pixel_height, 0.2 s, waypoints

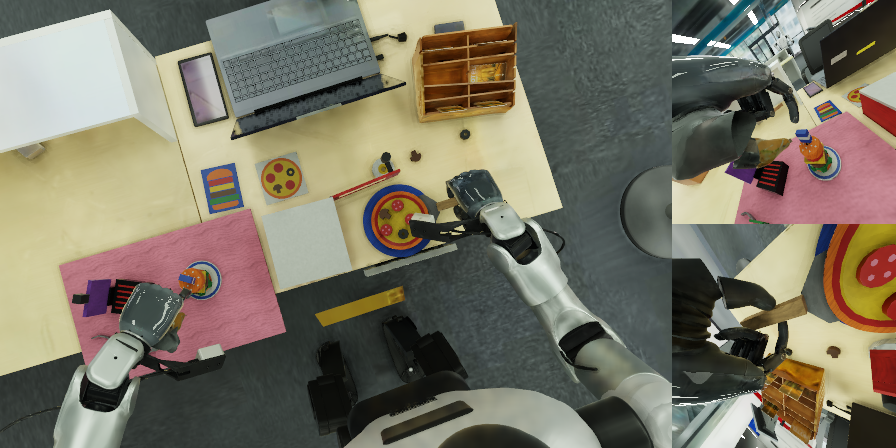R 254 1195 119, -4 100 -2, -36 1 93, 18, tips 28 112 124, 18 137 133, 2 107 74, -20 110 78, -39 109 74. L -290 1065 -93, -1 100 5, -22 5 -97, 28, tips 55 -112 115, 58 -147 129, 28 -105 68, 7 -114 72, -12 -119 68. Camera 1263, 0 100 6, 100 0 0

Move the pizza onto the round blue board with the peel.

R467198068500501500482t500499500i500501500 L184306198500500500505t500499499i500500500
